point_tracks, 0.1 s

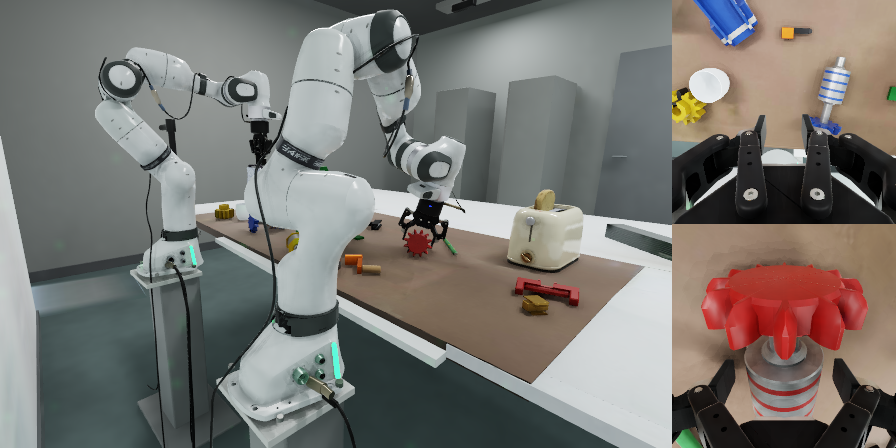R 264 64 1124, -22 89 39, -93 -31 20, 87. L -313 -261 1439, -1 98 22, 69 16 -70, 37. Camera 327, 0 -98 -22
0: (428.5, 210.3, 1.077)
1: (432.9, 249.0, 1.113)
2: (400.8, 238.5, 1.134)
10: (260.0, 131.9, 1.412)
11: (264.9, 161.8, 1.418)
12: (257.5, 161.3, 1.459)

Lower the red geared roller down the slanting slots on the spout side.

0: (428.6, 210.3, 1.077)
1: (433.0, 249.0, 1.113)
2: (400.9, 238.5, 1.134)
10: (260.0, 131.9, 1.412)
11: (264.9, 161.8, 1.418)
12: (257.4, 161.3, 1.459)
